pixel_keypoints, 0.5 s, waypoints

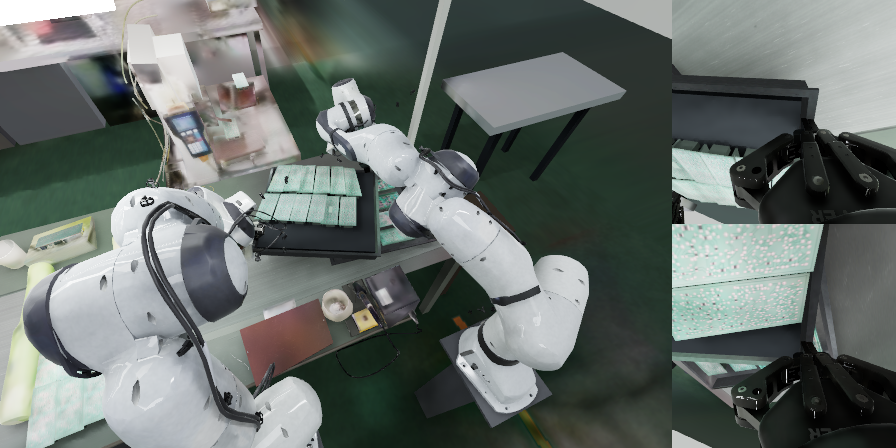R 120 -212 1197, 29 66 69, 5 -73 68, 3. L -265 42 1011, 16 28 95, -99 5 16, 3. Camera 956, 0 -59 -81

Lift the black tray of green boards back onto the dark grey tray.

R537371517544409523543407516 L448519475455531478459530482
